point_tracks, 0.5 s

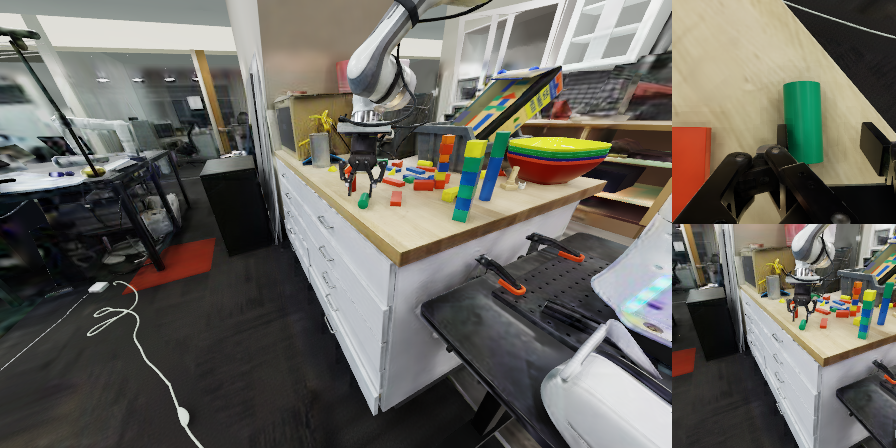R 71 -88 624, -7 99 8, -97 -9 24, 57. Camera 250, -6 -88 -47
0: (363.4, 152.6, 0.614)
1: (373.2, 194.8, 0.615)
2: (347.3, 193.4, 0.633)

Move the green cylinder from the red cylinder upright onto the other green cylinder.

0: (365.0, 148.1, 0.531)
1: (379.3, 191.4, 0.591)
2: (352.3, 190.5, 0.611)
